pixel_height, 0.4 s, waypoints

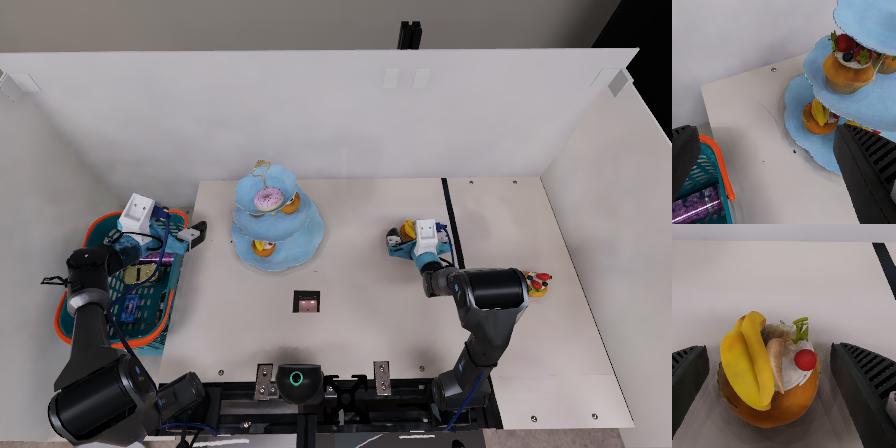R 219 903 524, -8 50 86, 100 0 9, 84. L -352 728 453, 32 54 78, 92 1 -38, 92. Camera 935, 0 85 52, 100 -1 0

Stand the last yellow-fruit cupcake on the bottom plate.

R412232032500500500460 L182220208500500500501
